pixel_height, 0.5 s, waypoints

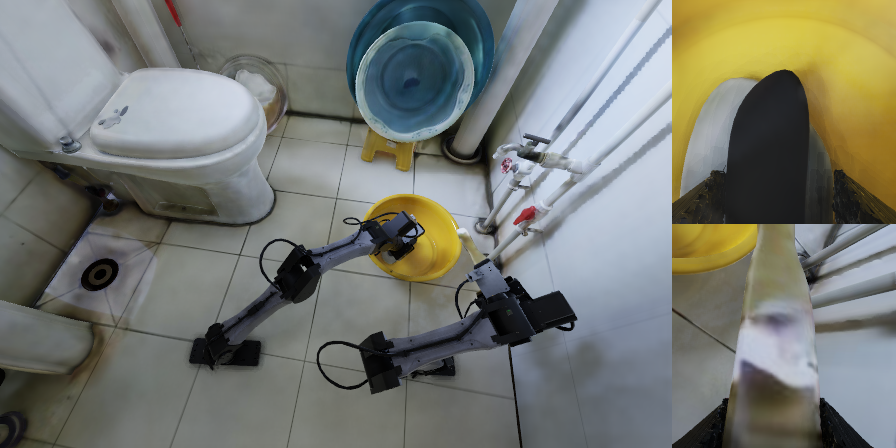R 400 716 255, 31 67 68, 73 -63 28, 39. L 238 937 481, 50 81 30, 52 0 -86, 53. Camera 972, 0 86 52, 100 -1 0

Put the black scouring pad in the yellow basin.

R484280236486497530484 L400238118502499498501
